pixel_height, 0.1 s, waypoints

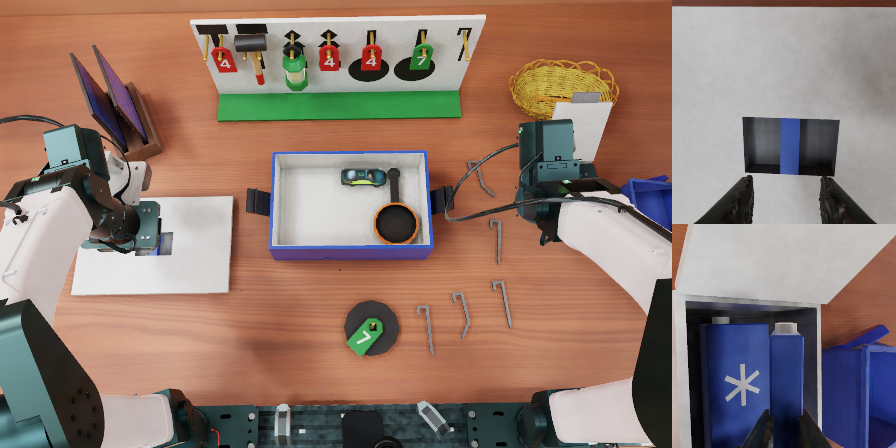R 358 717 294, 59 71 38, 77 -63 -2, 13. L -309 726 226, -4 99 14, 100 4 3, 33. Camera 795, -1 95 32, 100 1 0

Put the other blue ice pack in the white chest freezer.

R569190065496501500487 L142235069500500501499
